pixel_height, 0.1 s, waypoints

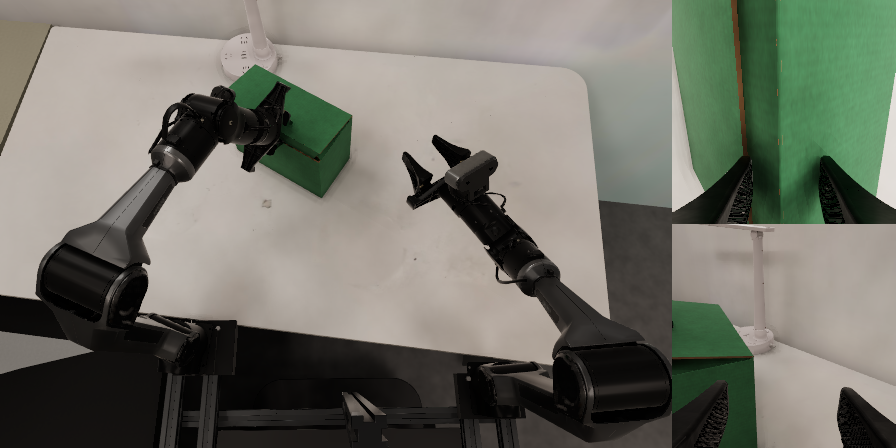R 155 643 371, -54 8 84, 84 4 54, 58. L -104 685 441, 29 83 48, 44 -56 70, 34. Camera 878, 0 94 34, 100 0 0

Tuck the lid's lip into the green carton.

R459157229496526496501 L279141164495500503501
